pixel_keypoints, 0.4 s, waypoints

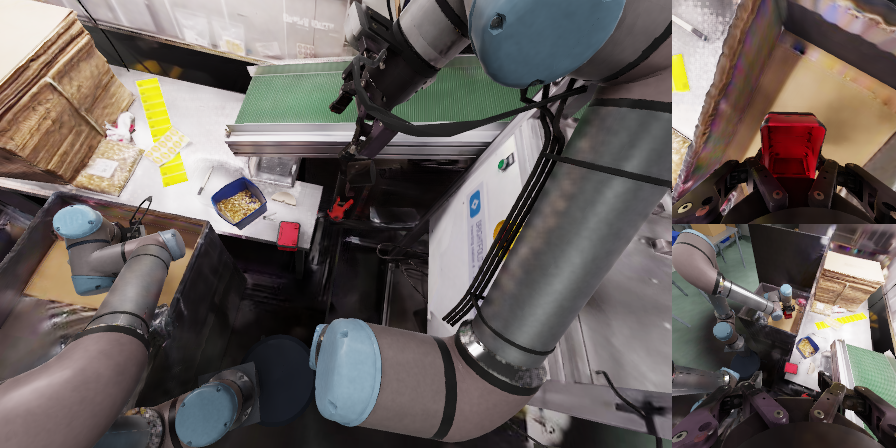R 4 -147 446, -55 36 75, -14 -93 35, 88. L -662 91 865, -33 32 89, 30 93 -22, 76. Camera 980, 12 -41 -90

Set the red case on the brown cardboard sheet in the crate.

R553281501508407501498328501 L264559529269588510267563501
